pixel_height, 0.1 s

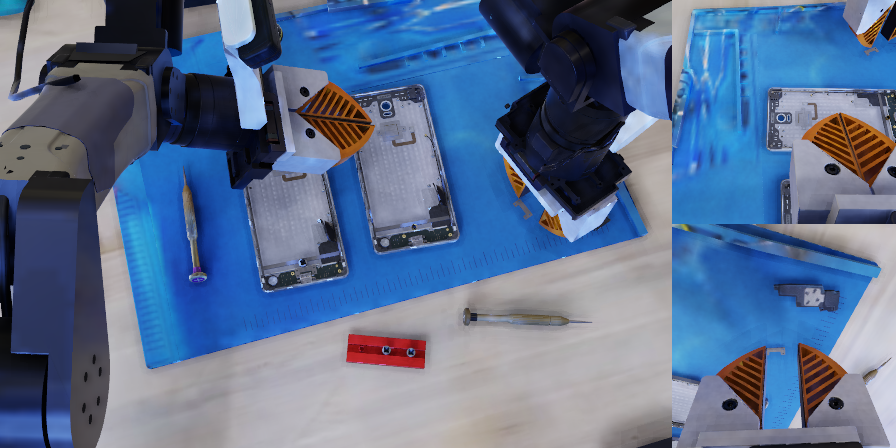R 174 740 284, 1 100 -3, 57 -2 -82, 25. L 13 704 337, 85 51 14, 17 -1 -98, 0. Camera 771, 0 94 33, 100 0 0

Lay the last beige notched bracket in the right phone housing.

R531198026502498501501
